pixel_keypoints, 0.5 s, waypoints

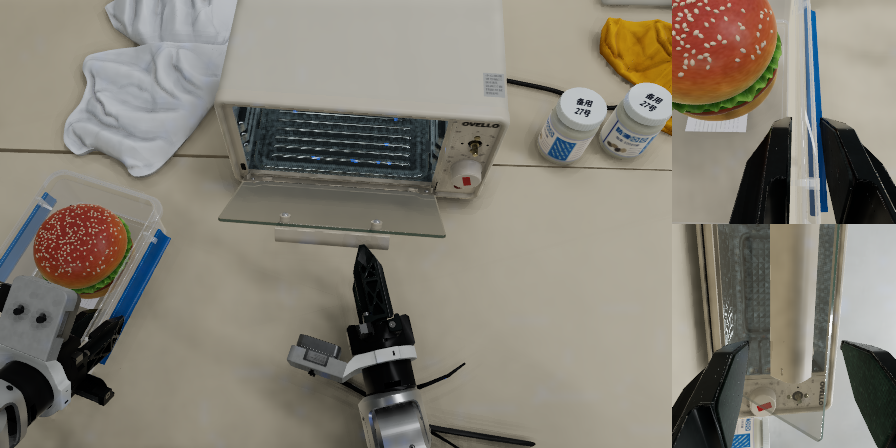R 28 41 612, -19 -92 34, -2 -35 -94, 52. L -221 93 576, 28 -37 88, 94 29 -18, 15. Camera 654, 0 -45 -89

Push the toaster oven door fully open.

R573709329535553382540494389 L146745503262645499246631496
